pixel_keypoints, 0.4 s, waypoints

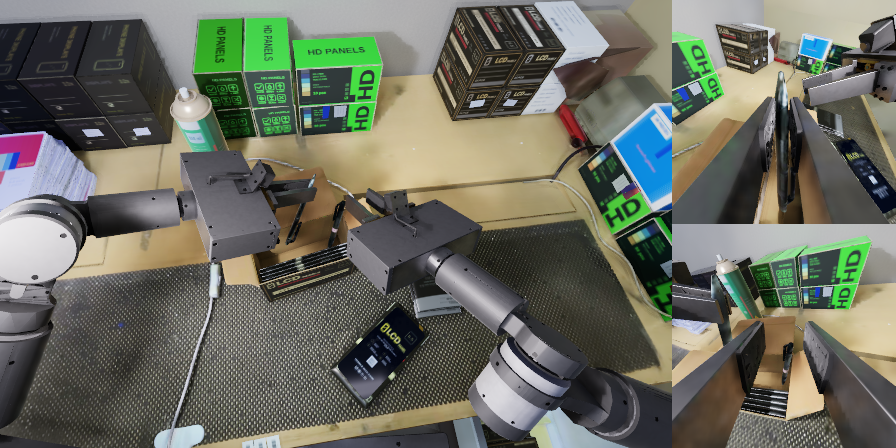R 41 -35 509, -52 -50 69, 85 -29 44, 31. L -48 -50 494, 83 -16 54, 47 73 -50, 10. Camera 630, 4 -46 -89

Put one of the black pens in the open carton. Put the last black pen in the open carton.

R585530484518473489543462485 L403474549479466550474453539
